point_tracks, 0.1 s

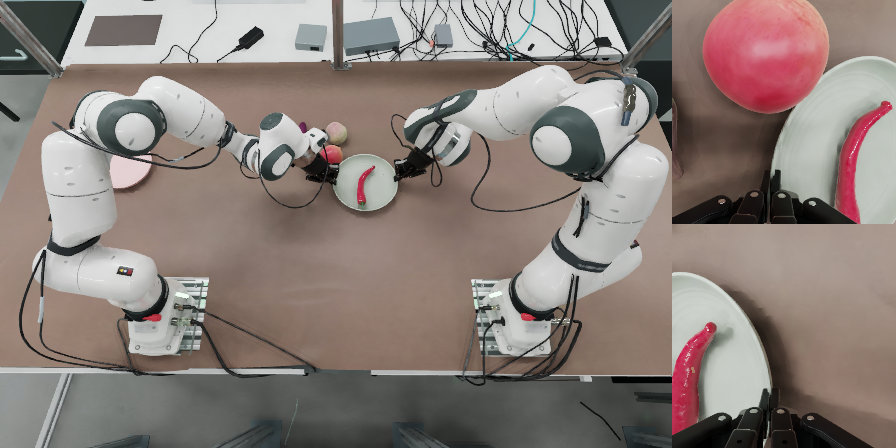R 212 -158 1259, -44 41 80, 89 10 44, 5. L -10 -145 1260, 48 36 80, 88 -18 -44, 5. Camera 1127, -2 -40 -92
0: (419.1, 159.2, 1.163)
1: (394.4, 177.7, 1.253)
2: (400.2, 178.8, 1.264)
10: (314.9, 165.0, 1.164)
11: (336.3, 181.1, 1.255)
12: (330.1, 182.7, 1.265)

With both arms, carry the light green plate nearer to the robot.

0: (419.0, 158.8, 1.162)
1: (394.9, 177.6, 1.253)
2: (399.6, 178.5, 1.262)
10: (314.7, 164.6, 1.161)
11: (335.6, 180.9, 1.253)
12: (330.5, 182.2, 1.262)
